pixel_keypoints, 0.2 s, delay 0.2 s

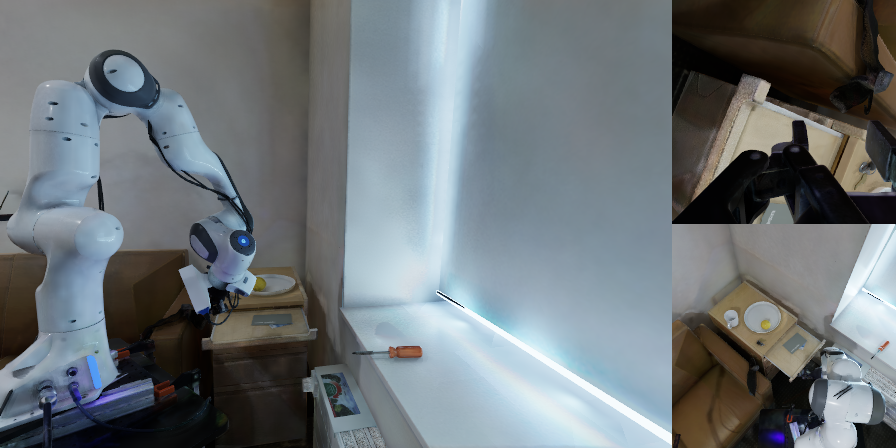R -399 252 1031, -49 62 61, -48 -78 40, 44. Camera 553, 2 -99 -13

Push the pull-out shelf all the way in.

R401666501389686522384651508
